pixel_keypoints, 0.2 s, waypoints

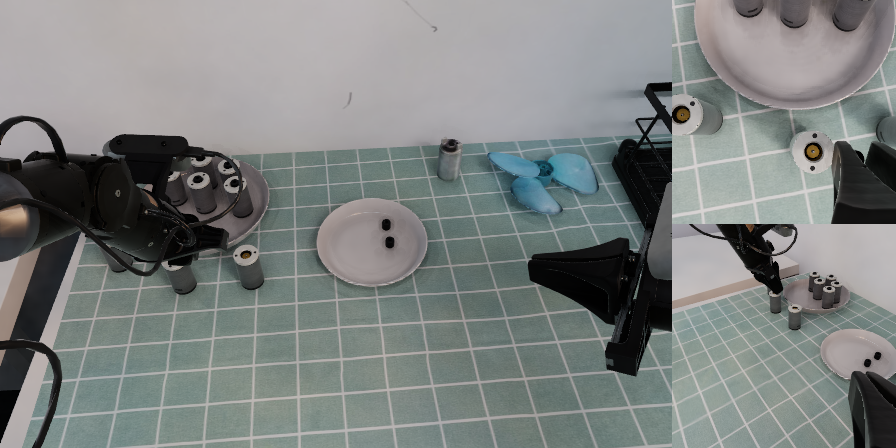R 172 37 459, -80 -11 59, 51 -64 57, 0. L -174 27 642, 11 25 96, 99 7 -13, 11. Camera 566, -5 -67 -74

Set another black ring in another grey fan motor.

R872609500705580500712555500 L296488492355526496335524494
